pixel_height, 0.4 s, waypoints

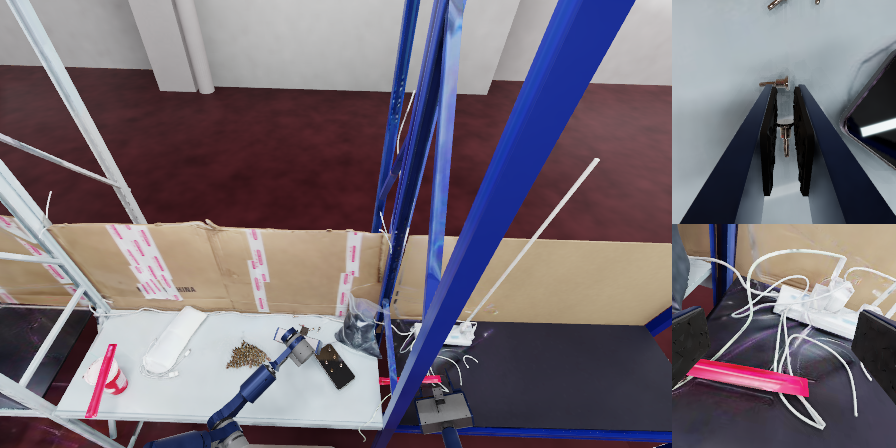R 349 1154 428, 2 37 93, 96 -27 9, 86. L -89 1241 574, 9 94 34, 96 1 -29, 9. Camera 1281, 2 71 70, 100 -2 0

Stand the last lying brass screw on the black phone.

R432377127500500500500 L304352031500484499494
